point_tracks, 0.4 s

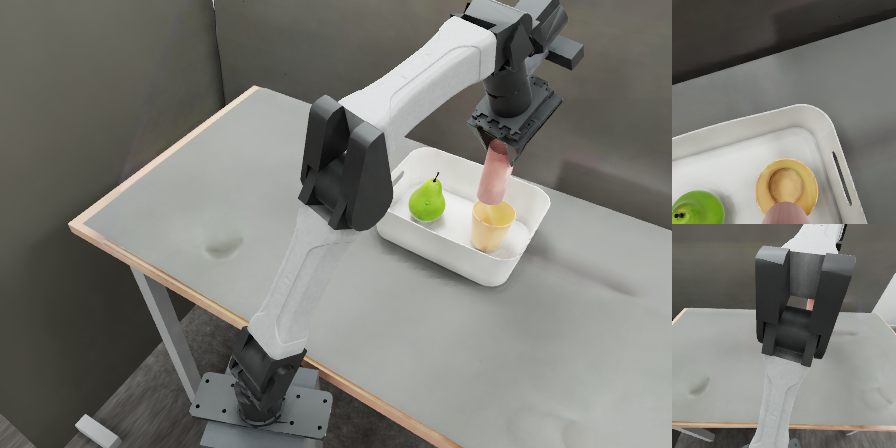R 257 -111 807, 42 34 84, 64 55 -54, 41. Camera 721, 0 -70 -71
0: (486.8, 113.3, 0.706)
1: (484.9, 144.1, 0.823)
2: (516.4, 162.4, 0.790)

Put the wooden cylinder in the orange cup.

0: (491.5, 130.8, 0.741)
1: (499.4, 163.7, 0.847)
2: (509.4, 169.6, 0.836)
